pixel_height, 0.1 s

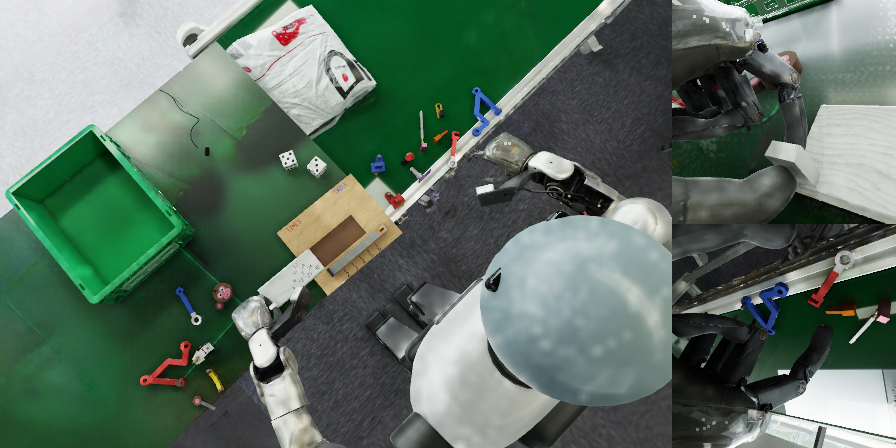R 375 1128 348, -25 97 1, -66 -18 73, 55, tips 96 90 104, 39 161 136, 15 103 70, -4 109 76, -20 105 68. L -176 1201 -1, 10 99 10, 66 0 -75, 9, tips 90 -113 94, 40 -129 128, 15 -101 70, -3 -112 70, -17 -107 70. Camera 1236, -1 98 18, 100 1 0

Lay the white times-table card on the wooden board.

R481172108500500500498t500500500i500500500 L279303035502502497493t500500500i500500500
